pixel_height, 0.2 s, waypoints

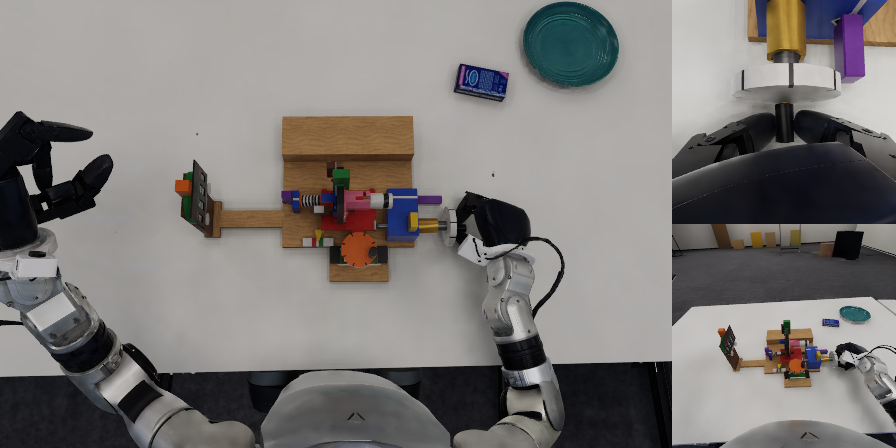R 210 811 175, -50 86 9, 1 -10 100, 12, tips -19 71 117, -18 99 118, -53 46 56. L -234 441 176, 81 15 57, -17 -87 47, 25, tips 7 67 123, 13 107 122, 51 52 62. Camera 832, 0 98 22, 100 0 0

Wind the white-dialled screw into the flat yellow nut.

R458230022501499502488t500500500i500500500 L093147392499501500505t500500500i500498500
